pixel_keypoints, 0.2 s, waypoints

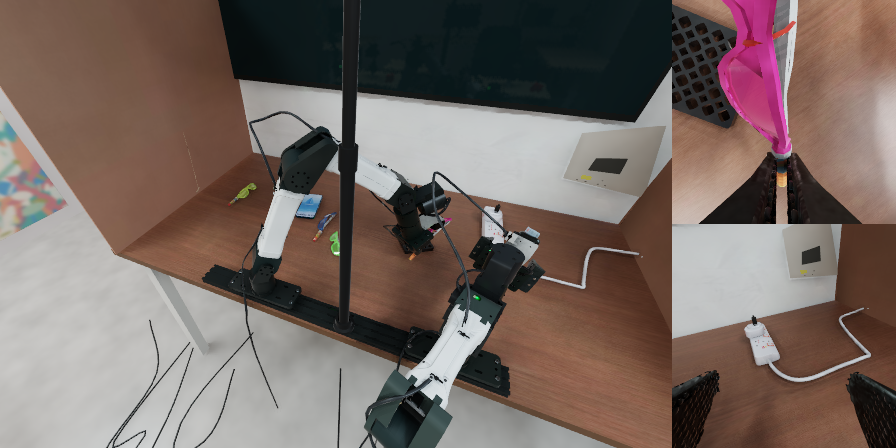R 426 68 700, 66 -38 65, 74 51 -44, 91. L 241 75 852, 36 62 70, 51 50 -70, 10. Camera 675, 0 -77 -63

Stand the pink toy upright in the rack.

R659578500 L565490502581523509577516500
